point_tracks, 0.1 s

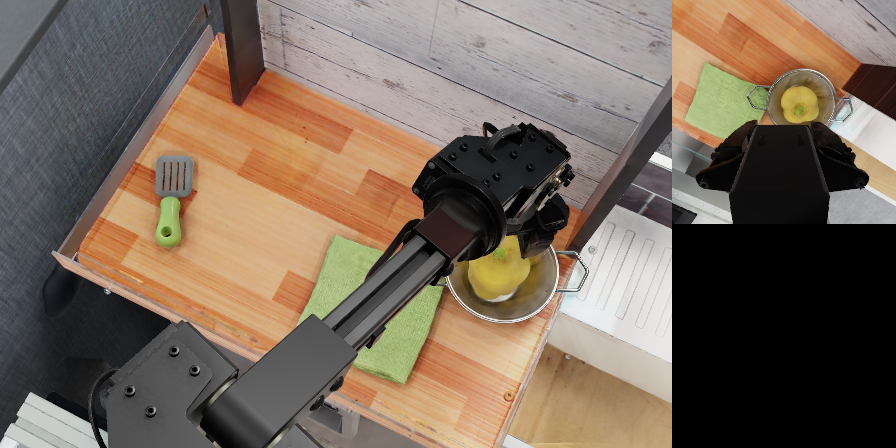R 115 15 693, 0 34 94, 99 -11 4, 50. Camera 766, 0 -36 -93
0: (518.0, 182.8, 0.580)
1: (443.3, 248.5, 0.692)
2: (534.1, 238.3, 0.695)

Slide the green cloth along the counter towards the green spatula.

0: (418.2, 202.5, 0.577)
1: (358.0, 258.5, 0.690)
2: (451.8, 266.4, 0.688)
